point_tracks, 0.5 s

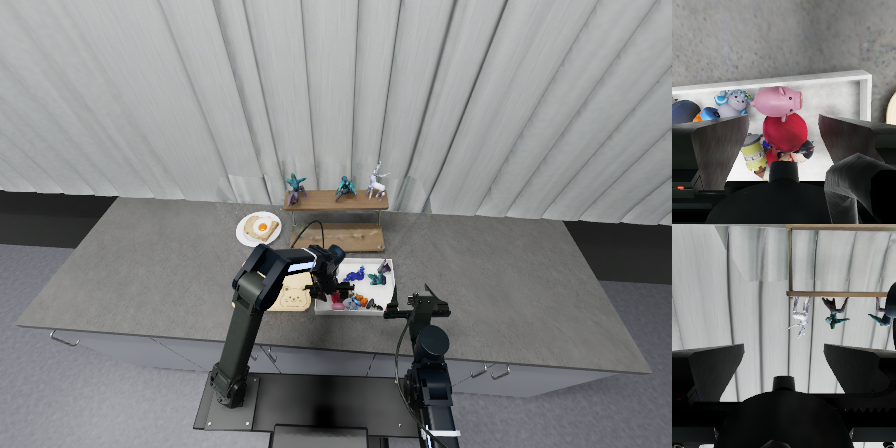R 212 183 768, -1 -73 68, -100 2 0, 84. L -8 271 967, 21 71 67, -97 4 26, 59. Camera 987, 0 -63 -77
0: (420.3, 330.9, 0.687)
1: (429.2, 288.2, 0.768)
2: (392.5, 288.9, 0.768)
10: (326.1, 280.6, 0.887)
11: (323.3, 299.6, 0.978)
12: (344.6, 300.3, 0.957)

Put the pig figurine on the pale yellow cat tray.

0: (420.3, 330.9, 0.686)
1: (429.2, 288.2, 0.768)
2: (392.5, 288.8, 0.768)
10: (327.9, 281.6, 0.887)
11: (325.4, 300.4, 0.978)
12: (347.1, 300.9, 0.956)
